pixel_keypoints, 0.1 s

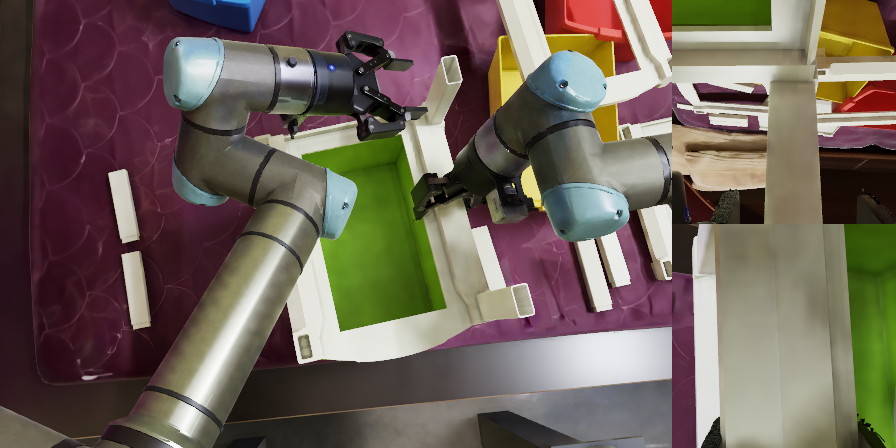R 155 -19 875, -32 43 84, -92 6 -38, 67. L 101 -181 766, 85 -8 53, -22 -96 20, 65. Camera 1229, 0 -19 -98

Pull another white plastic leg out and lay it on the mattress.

R642422500617479494584482506 L511295512577255511593345510
